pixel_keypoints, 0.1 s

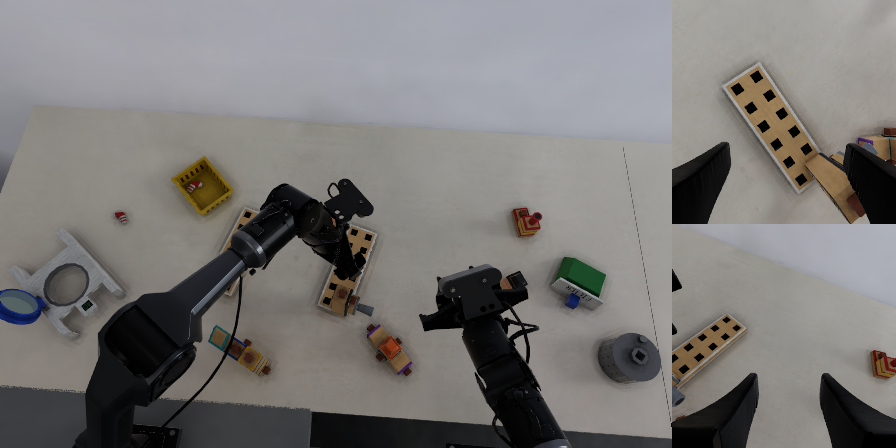R 201 92 786, -11 -47 87, 95 -31 -5, 49. L 12 45 879, 33 28 90, 54 72 -43, 87. Camera 966, 0 -39 -92

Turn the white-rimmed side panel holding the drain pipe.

R648693489594639494636624507 L498517521538559532491509519
